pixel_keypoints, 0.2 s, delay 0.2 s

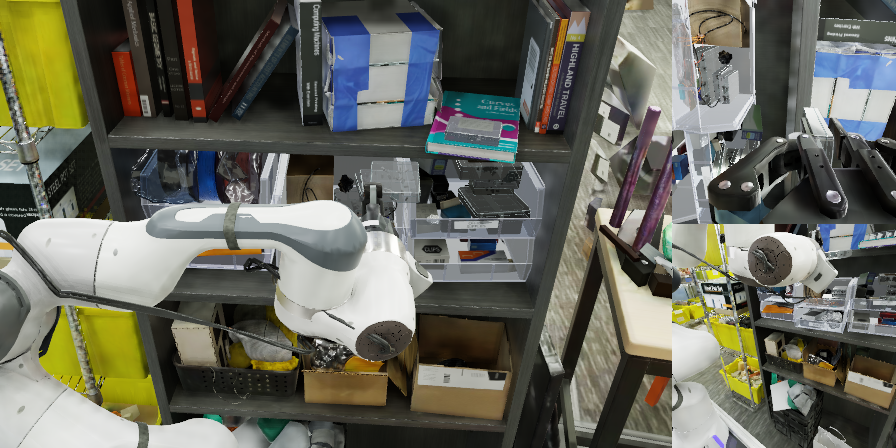R 59 -50 1023, 2 -56 82, -3 -82 -56, 22. Camera 1285, 0 -83 -56

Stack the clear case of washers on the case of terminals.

R577447437588399435589382446
